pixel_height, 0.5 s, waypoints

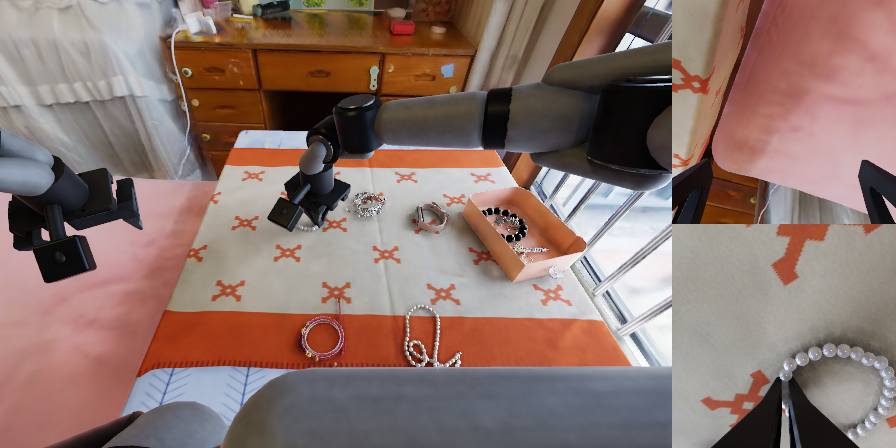R -31 426 410, 0 100 -1, -84 0 54, 4. L -340 332 295, -10 97 23, -90 1 -44, 89. Base. Camera 438, 0 73 69, 100 0 0

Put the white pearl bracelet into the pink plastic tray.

R316201062502499501496 L104232106501501499500 B499500500
